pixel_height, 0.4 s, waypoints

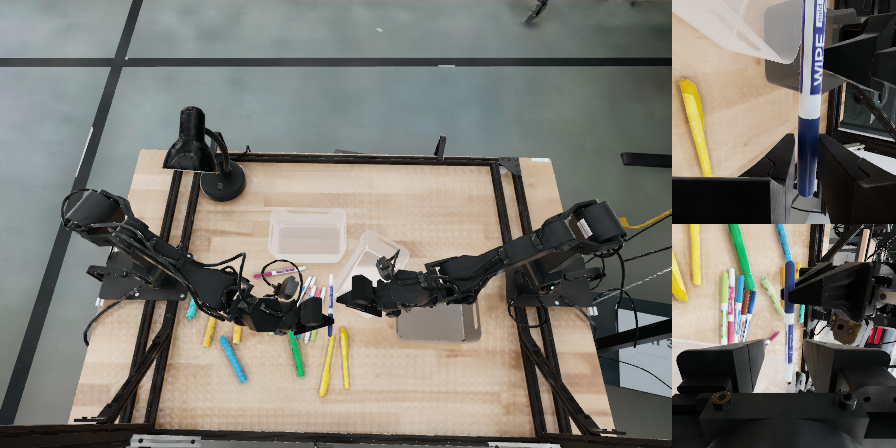R 27 859 227, -85 52 3, -52 -86 0, 34. L -14 871 186, 86 51 0, 51 -86 -3, 10. Camera 1023, 0 90 43, 100 -1 0

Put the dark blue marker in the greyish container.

R332302150499500500495 L328322155500500499490
